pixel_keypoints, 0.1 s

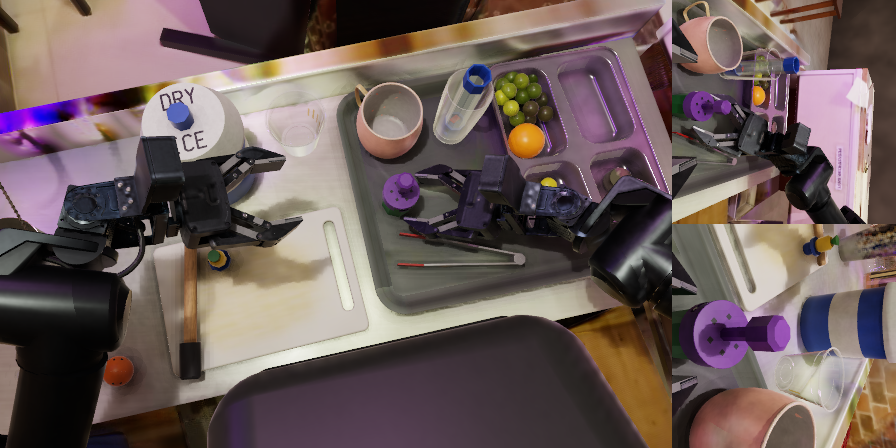R 120 -35 802, -83 -11 54, 27 -94 22, 61. L -57 -35 627, 90 -16 40, 27 93 -25, 69. Camera 821, 0 -22 -98

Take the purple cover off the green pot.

R655475509568499508580427507 L345477500460511499441399501
